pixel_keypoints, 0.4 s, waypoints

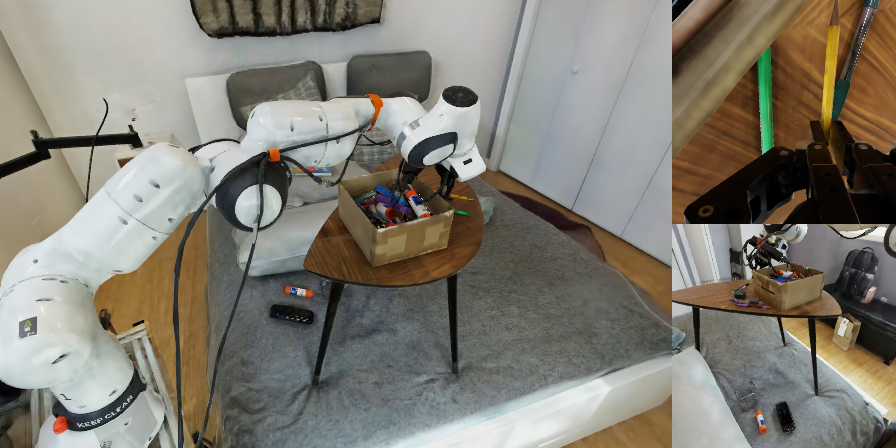R 307 -88 988, 19 47 86, 36 -85 39, 6. Camera 552, -1 -81 -58

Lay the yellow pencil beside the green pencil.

R612424515608467515609458512
